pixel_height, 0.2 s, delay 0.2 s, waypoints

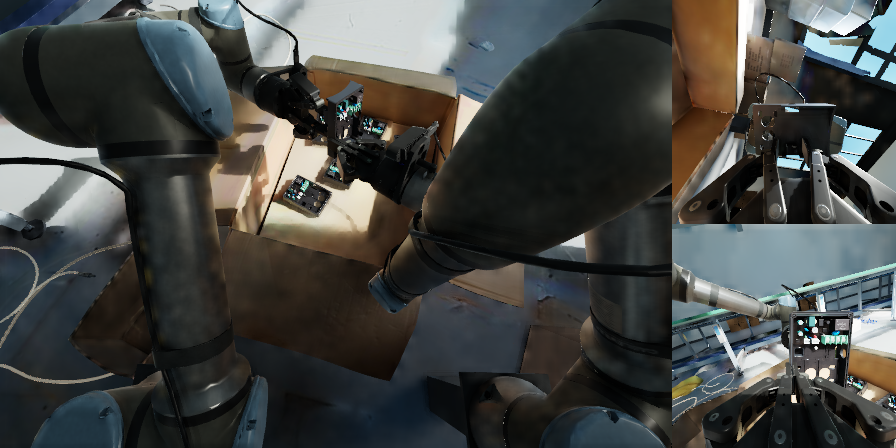R -7 501 372, -77 14 62, 64 25 73, 4. L -20 490 414, 78 -14 -61, 6 -95 30, 40. Camera 838, -1 93 38, 100 1 0

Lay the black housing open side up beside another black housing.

R335144337501500500533 L328122350500500500460
